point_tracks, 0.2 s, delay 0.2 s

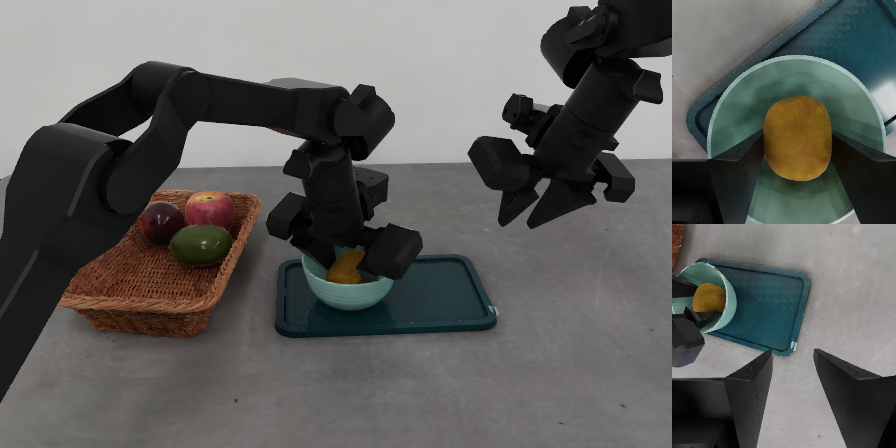R 211 -6 703, -31 70 64, 93 6 37, 37. L 17 62 765, 17 71 68, 83 27 -49, 50. Camera 458, 0 -88 -47
0: (579.3, 135.0, 0.626)
1: (500.1, 216.7, 0.692)
2: (540.3, 220.0, 0.713)
10: (333.4, 202.7, 0.684)
11: (373.9, 282.6, 0.748)
12: (327.1, 265.1, 0.782)

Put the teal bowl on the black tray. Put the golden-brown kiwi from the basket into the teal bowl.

0: (579.2, 135.1, 0.626)
1: (500.0, 216.8, 0.692)
2: (540.4, 220.1, 0.713)
10: (333.3, 202.4, 0.684)
11: (378.4, 284.2, 0.745)
12: (322.9, 263.7, 0.785)
